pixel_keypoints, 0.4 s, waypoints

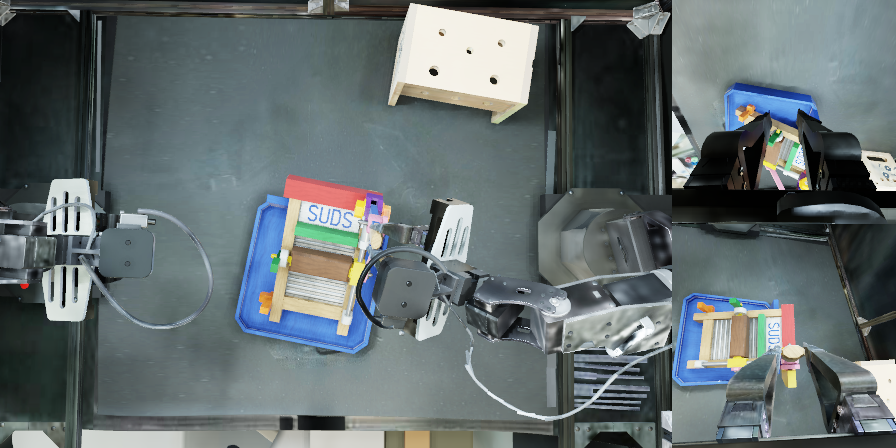R 49 18 573, -67 -31 67, 18 -95 -25, 22. L -264 30 605, 24 5 97, 0 -100 5, 22. Camera 859, 2 -5 -100

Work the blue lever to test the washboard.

R604664559530579533533561532 L216535500294507500293563500
